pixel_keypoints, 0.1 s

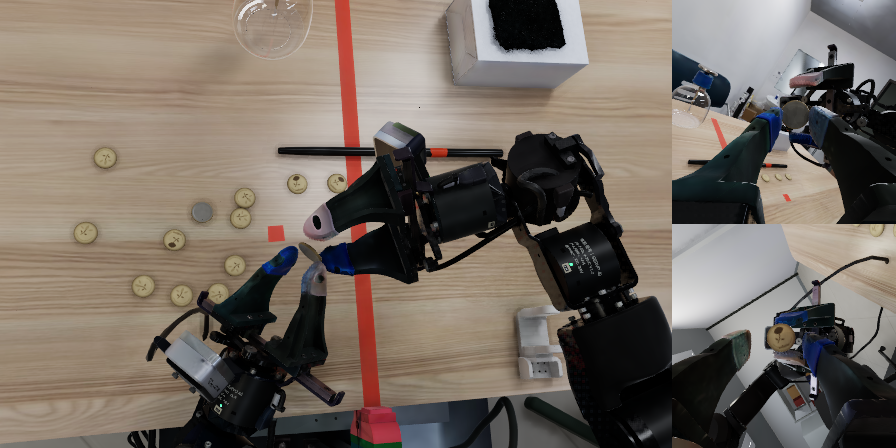R -16 18 517, -96 28 1, 17 56 81, 42. L -27 31 515, 42 -89 -15, 76 44 -48, 24. Camera 701, 23 -21 -95

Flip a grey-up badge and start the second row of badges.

R612478494470513500484565493 L412735500482568506454542495
